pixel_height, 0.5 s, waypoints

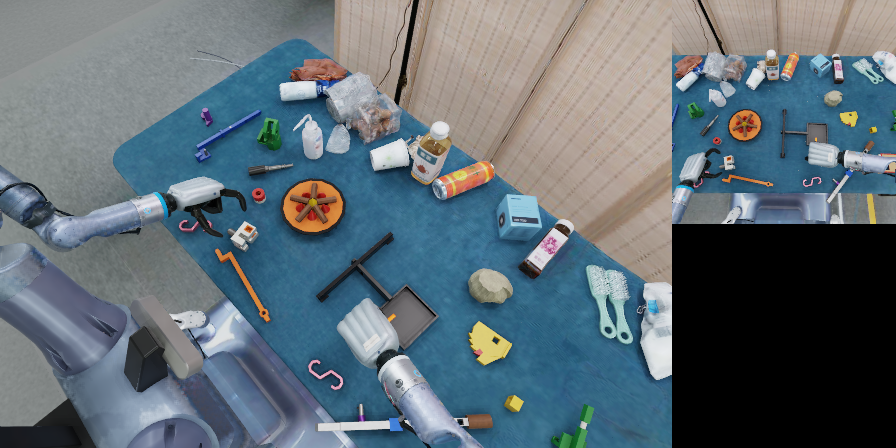R 55 769 146, 1 100 0, -66 0 75, 13, tips -6 97 110, -21 114 140, -24 79 88, -41 80 79, -57 83 66. L -243 783 414, 58 73 -37, 57 -3 82, 74, tips 3 86 135, 19 146 151, 19 78 80, 37 82 73, 54 83 64. Camera 850, 0 89 46, 100 0 0

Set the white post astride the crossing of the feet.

R364340081500500500487t500500501i500500500 L239232040495493499507i500500500
